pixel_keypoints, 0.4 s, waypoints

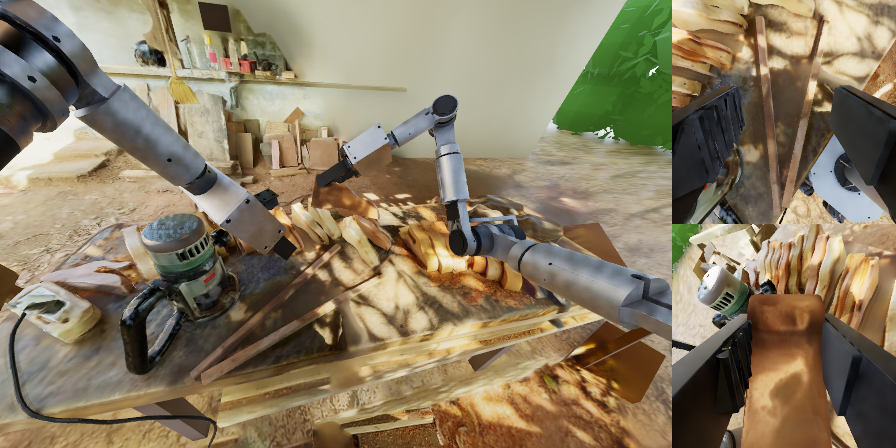R -23 -103 518, -84 47 26, 29 -2 96, 37. L -109 29 380, 26 47 84, 74 46 -49, 58. Base. Head -10 37. Camera 510, 7 -80 -60

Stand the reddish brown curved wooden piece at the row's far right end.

R518392689481417762490421714 L393469496451540499427511493 B500500500 E501499
